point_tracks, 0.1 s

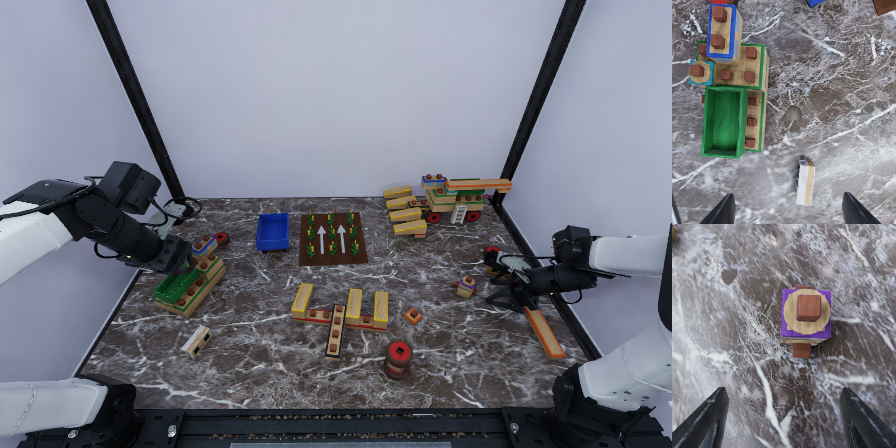R 375 159 733, -58 34 74, 51 -56 66, 63. L -323 80 619, 11 44 89, 96 17 -20, 63. Camera 660, -1 -76 -65
0: (548.0, 280.3, 0.644)
1: (490.0, 303.2, 0.705)
2: (495.9, 278.9, 0.760)
10: (134.9, 240.8, 0.512)
11: (194.2, 267.8, 0.611)
12: (158.9, 259.8, 0.628)

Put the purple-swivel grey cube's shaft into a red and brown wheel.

0: (546.2, 283.0, 0.664)
1: (487.1, 301.0, 0.722)
2: (493.2, 277.2, 0.777)
10: (135.1, 241.2, 0.513)
11: (194.5, 268.2, 0.611)
12: (159.2, 260.3, 0.629)
